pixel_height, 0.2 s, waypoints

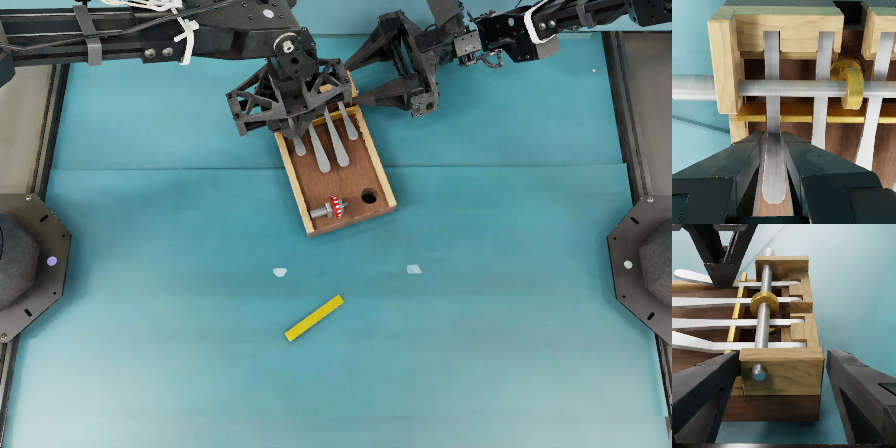R 27 634 400, -94 12 -31, -31 1 95, 45. L -62 631 325, 0 100 -3, 94 1 35, 7. Camera 685, 0 96 28, 100 0 0

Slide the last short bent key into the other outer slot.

R356083051500500500456 L293128054500500500512
